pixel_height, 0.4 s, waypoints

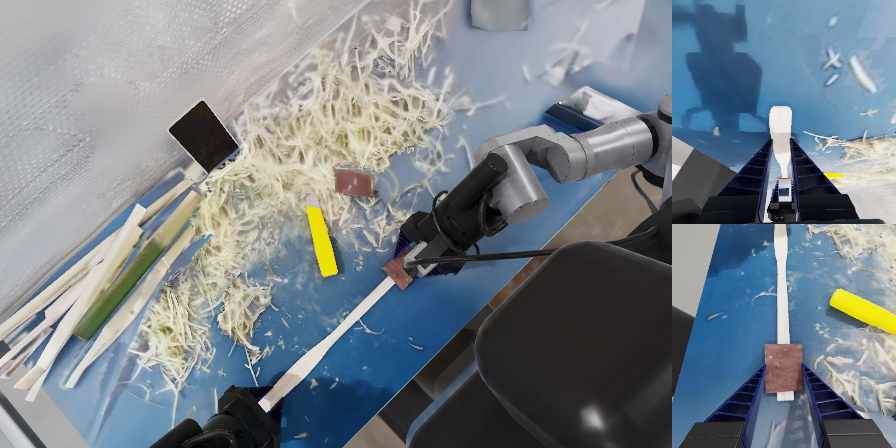R 122 964 91, -46 78 -43, -69 -1 72, 51. L -121 966 -143, 28 93 26, -68 0 73, 26. Camera 979, -1 98 17, 100 1 0

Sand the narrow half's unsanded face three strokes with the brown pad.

R417256011501500498459 L274396012500500500474
